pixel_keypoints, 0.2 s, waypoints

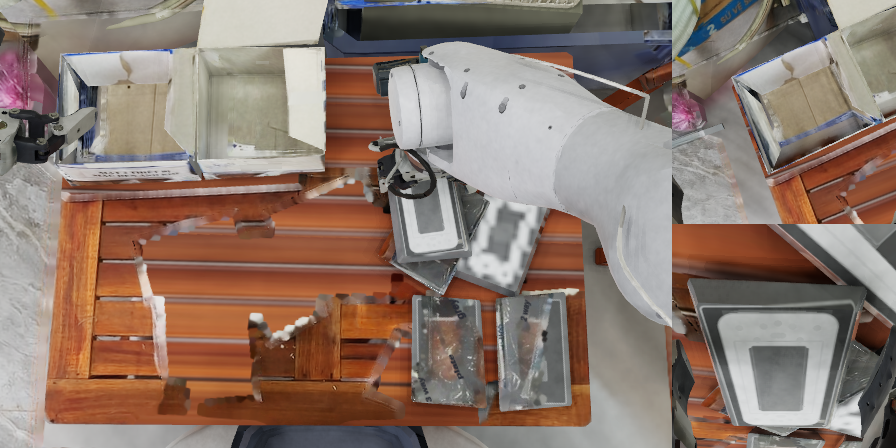R 106 -53 1000, 1 23 97, 99 -15 2, 98. L -288 -131 790, 28 -61 74, 94 34 -7, 126. Camera 988, 0 -23 -97

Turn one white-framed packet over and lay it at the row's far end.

R597389504556442504618429503
